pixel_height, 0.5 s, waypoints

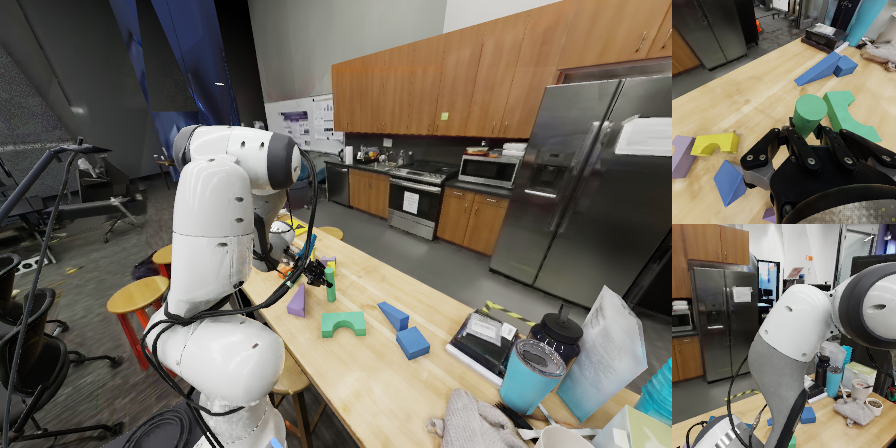R -54 595 699, 77 64 -7, -9 -1 -100, 35. Camera 688, -2 44 90, 100 5 0

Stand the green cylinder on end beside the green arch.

R330282094501500500539
